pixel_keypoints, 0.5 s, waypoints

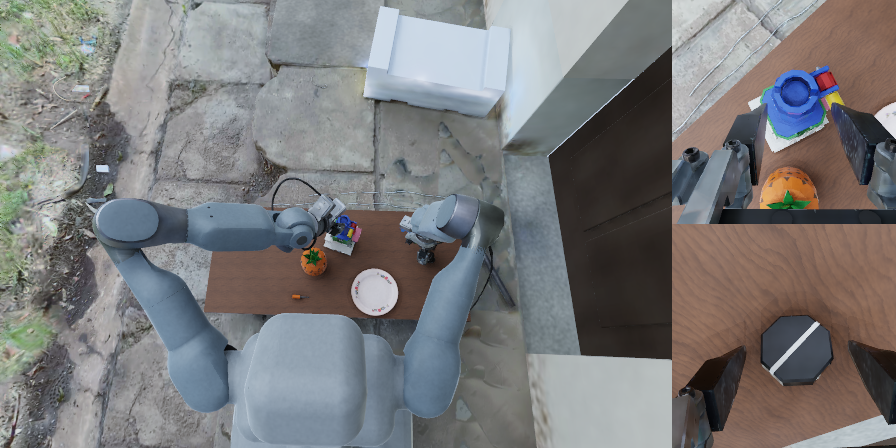R 351 124 1382, 25 45 86, 54 -80 26, 69. L 8 -12 1152, 36 -7 93, 71 67 -22, 42. Camera 1529, 0 -31 -95

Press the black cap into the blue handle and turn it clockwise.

R591530501589557504596540497 L488498501511506500495484501
